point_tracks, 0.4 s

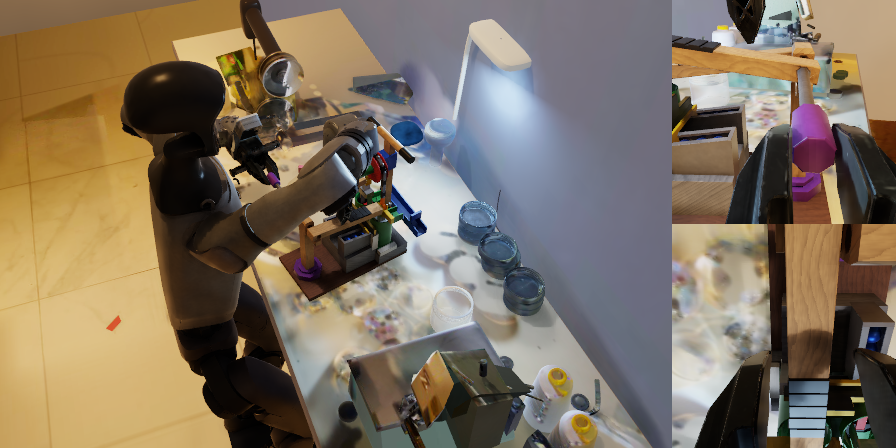R 0 -19 1162, -5 70 71, -54 -62 57, 35. L -122 -86 1254, 52 61 -60, -86 38 -36, 16. Camera 1028, 0 -67 -75
0: (340.1, 160.5, 1.077)
1: (344.7, 222.6, 1.146)
2: (327.8, 203.5, 1.178)
10: (244.5, 144.5, 1.325)
11: (263.5, 182.0, 1.247)
12: (280.3, 175.3, 1.260)

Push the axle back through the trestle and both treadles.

0: (339.7, 164.8, 1.082)
1: (344.3, 226.8, 1.151)
2: (327.0, 207.3, 1.183)
10: (244.6, 144.5, 1.325)
11: (267.3, 180.5, 1.250)
12: (276.6, 176.8, 1.257)
